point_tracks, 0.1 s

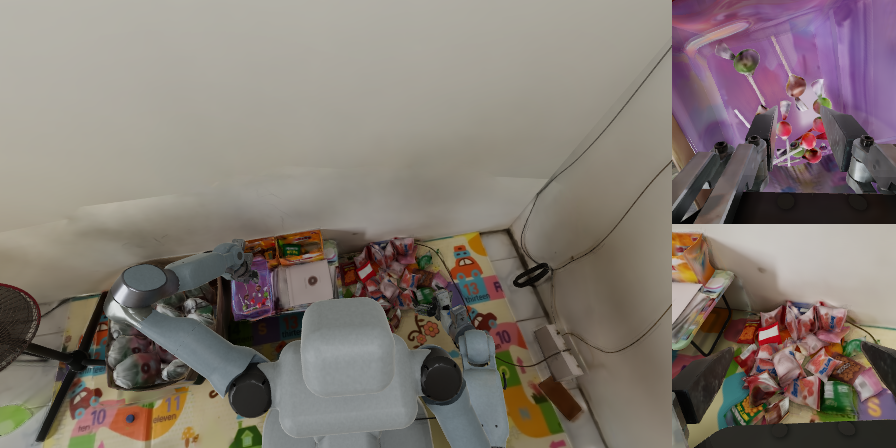R 313 241 1290, -31 -39 87, 92 -35 18, 101. L -329 232 1416, 6 43 90, 100 2 -8, 35. Camera 1635, -1 -48 -88
0: (441.9, 310.6, 1.186)
1: (408.0, 297.2, 1.279)
2: (437.6, 284.4, 1.301)
10: (243.7, 273.3, 1.308)
11: (259.6, 282.9, 1.413)
12: (245.9, 282.4, 1.418)

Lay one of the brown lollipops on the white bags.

10: (243.4, 273.0, 1.313)
11: (258.9, 282.9, 1.419)
12: (245.6, 282.4, 1.423)
